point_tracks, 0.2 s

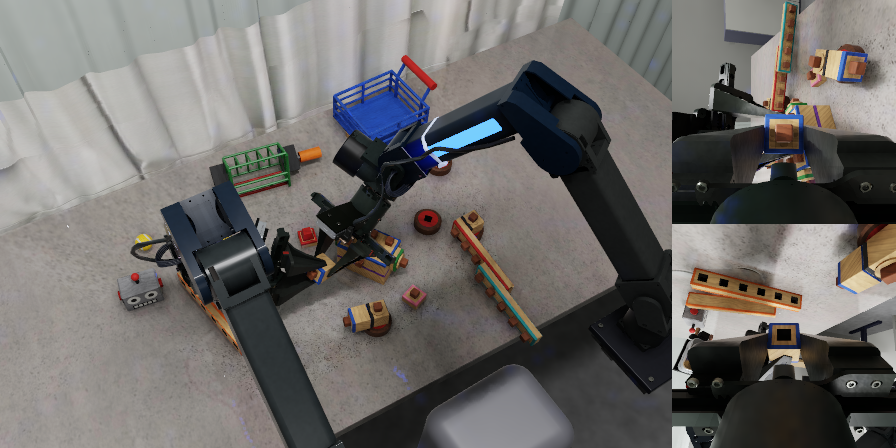R -17 66 1083, -57 79 23, 71 62 -34, 31. L -31 75 1072, 91 -1 40, -28 71 65, 31. Camera 1037, -1 -59 -81
0: (368.8, 206.0, 1.056)
1: (314.5, 254.7, 1.092)
2: (336.6, 274.9, 1.075)
10: (244.3, 274.3, 1.024)
11: (312.9, 281.5, 1.089)
12: (321.1, 260.4, 1.056)

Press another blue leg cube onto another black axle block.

0: (368.8, 206.0, 1.056)
1: (321.1, 260.8, 1.087)
2: (329.8, 268.7, 1.080)
10: (244.3, 274.3, 1.024)
11: (315.3, 275.2, 1.079)
12: (318.6, 266.9, 1.066)
